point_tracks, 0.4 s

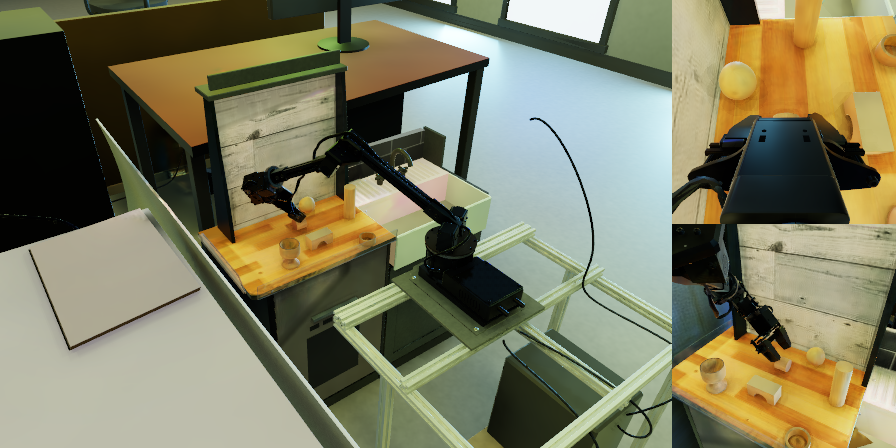R -99 -29 1316, 58 37 73, 55 48 -68, 42. Camera 766, 0 -83 -56
0: (262.7, 192.2, 1.229)
1: (289.6, 206.3, 1.337)
2: (302.1, 218.1, 1.295)

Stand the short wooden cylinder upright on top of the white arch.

0: (264.1, 198.0, 1.238)
1: (290.7, 211.6, 1.346)
2: (303.2, 223.5, 1.304)
